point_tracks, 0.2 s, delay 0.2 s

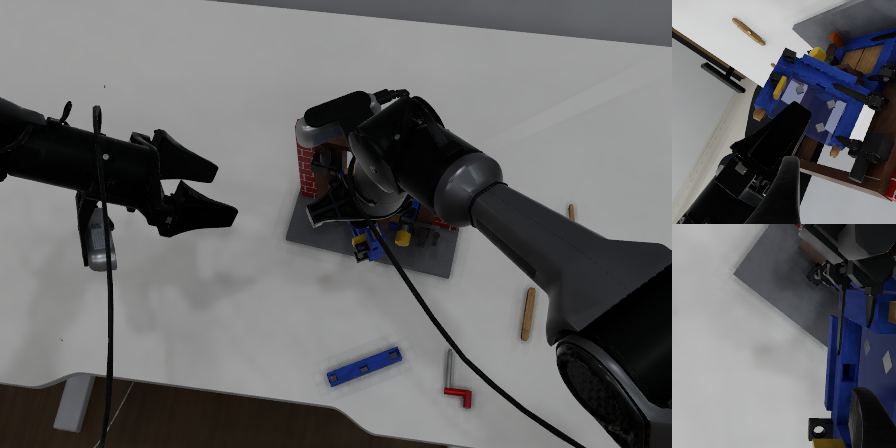R 35 -18 803, -7 23 97, 92 -37 15, 15. L -129 -32 760, 82 20 54, -35 -57 74, 76. Camera 886, 0 -40 -92
0: (382.3, 175.5, 0.686)
1: (353.3, 213.1, 0.800)
2: (382.1, 201.6, 0.805)
10: (97.6, 166.1, 0.695)
11: (202.2, 169.7, 0.796)
12: (223.2, 219.9, 0.725)

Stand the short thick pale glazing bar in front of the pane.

0: (386.2, 163.7, 0.653)
1: (355.8, 204.9, 0.767)
2: (385.5, 193.1, 0.772)
10: (97.6, 166.1, 0.695)
11: (202.2, 169.5, 0.796)
12: (223.3, 219.8, 0.725)
